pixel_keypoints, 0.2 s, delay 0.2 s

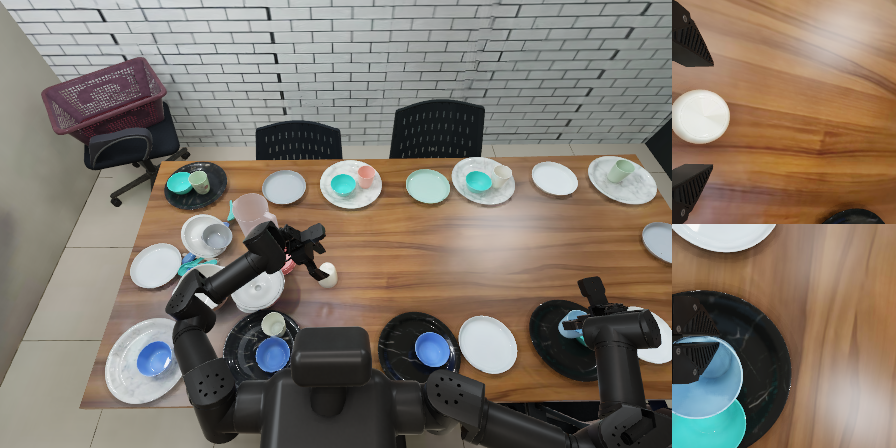R 727 315 1121, 7 29 95, 98 -18 -2, 6. L -38 146 1283, 50 41 76, 15 83 -54, 90. Camera 1273, -1 -55 -84

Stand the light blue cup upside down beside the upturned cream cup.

R754648500728650499733649500 L471542499491582496486538501
